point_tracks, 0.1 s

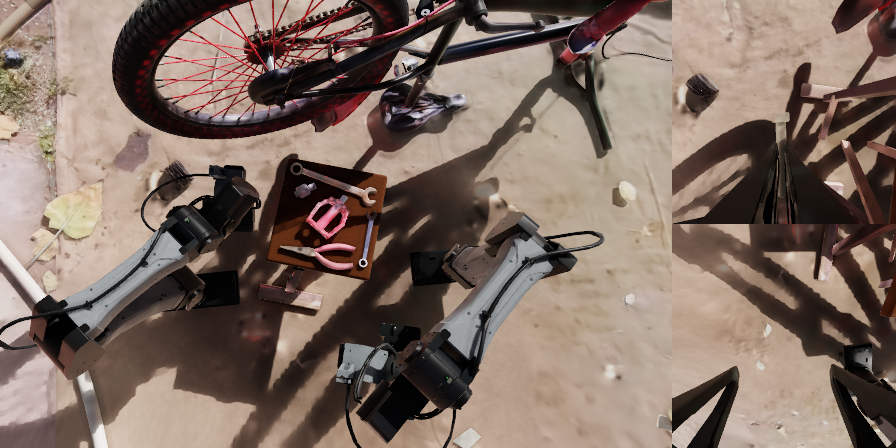R 92 257 778, -13 30 95, 12 -94 31, 97. L -213 -40 975, 6 -26 96, 100 4 -5, 9. Camera 1158, 0 -16 -99
0: (407.2, 370.9, 0.665)
1: (385.5, 405.6, 0.760)
2: (390.9, 335.9, 0.797)
10: (222.8, 219.9, 0.859)
11: (246.0, 206.3, 0.974)
12: (232.9, 205.8, 0.976)

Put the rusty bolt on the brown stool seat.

0: (407.2, 370.8, 0.665)
1: (385.5, 405.8, 0.760)
2: (390.8, 335.7, 0.797)
10: (234.0, 213.8, 0.796)
11: (256.0, 196.6, 0.909)
12: (246.4, 196.7, 0.910)
